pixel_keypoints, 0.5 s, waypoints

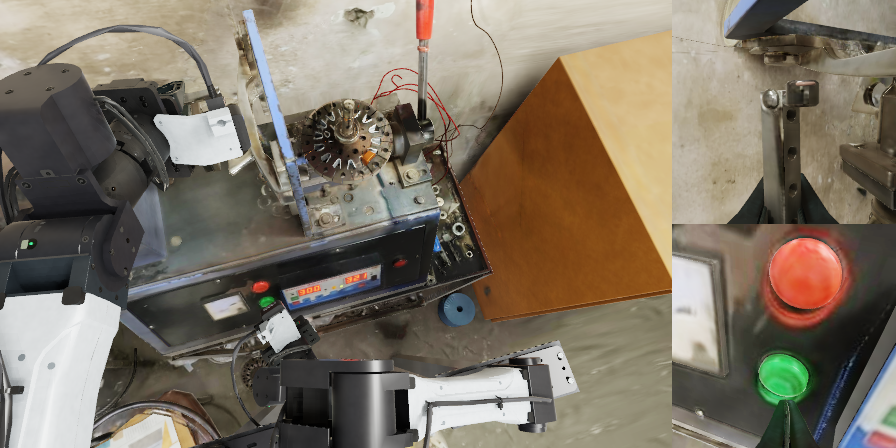R -122 180 818, -48 -53 70, 82 -55 15, 0. L -180 -147 468, 11 -71 70, 12 71 70, 12. Camera 1015, 0 -29 -96

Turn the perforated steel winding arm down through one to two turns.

R464704500435640500443631500 L323527546375445554361399543
